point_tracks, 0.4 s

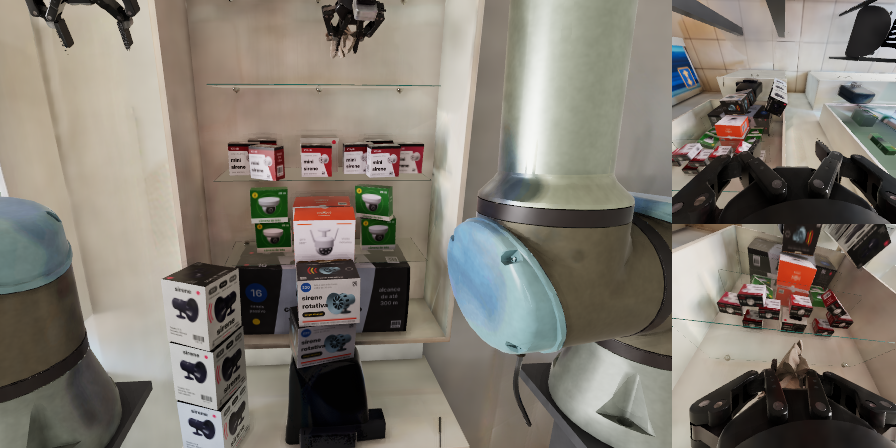R 24 -419 909, -16 39 91, -98 6 -20, 37. L -379 -285 625, -2 72 69, -100 4 -7, 87. Camera 856, 0 -96 -27
0: (357.1, -2.6, 0.800)
1: (358.1, 45.0, 0.915)
2: (334.4, 44.1, 0.904)
10: (65.4, -43.8, 0.542)
11: (64.8, 46.1, 0.621)
12: (134.2, 45.6, 0.628)

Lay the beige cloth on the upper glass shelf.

0: (344.6, 14.3, 0.879)
1: (340.3, 58.2, 0.987)
2: (332.5, 58.0, 0.983)
